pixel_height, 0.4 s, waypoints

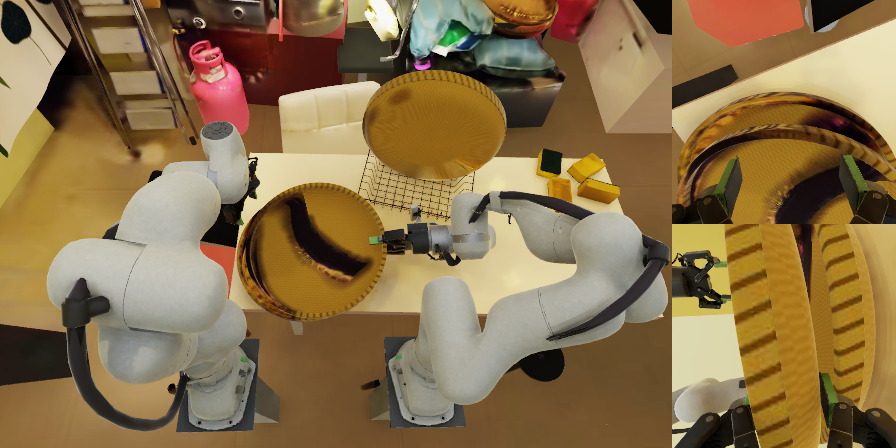R 131 1090 528, -98 17 1, 17 98 3, 54. L -245 1010 597, 0 100 0, 34 0 94, 87. Camera 1193, 1 88 48, 100 -2 0

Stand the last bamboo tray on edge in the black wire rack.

R378237170496502492458 L246210183500500500500
